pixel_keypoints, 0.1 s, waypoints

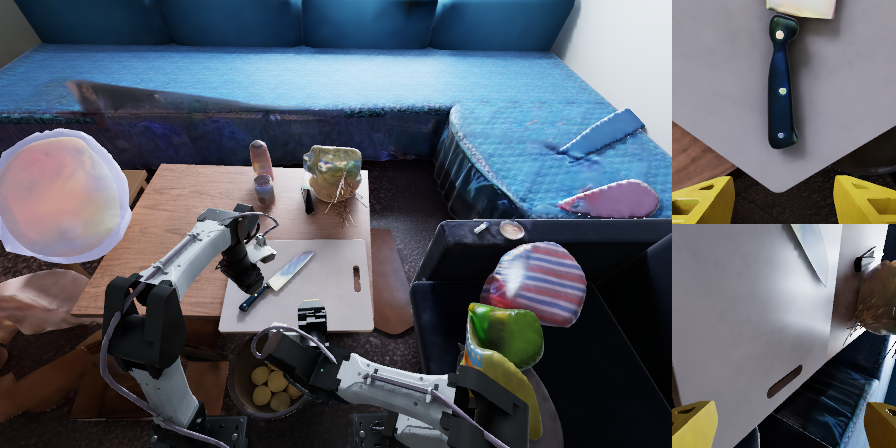R -58 232 723, -7 -28 96, -4 -96 -29, 66. L -244 160 800, -3 67 74, 78 48 -39, 45. Camera 830, 2 -63 -78

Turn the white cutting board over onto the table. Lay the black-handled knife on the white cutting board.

R476693500478665502476616498 L394543470415593475397570479
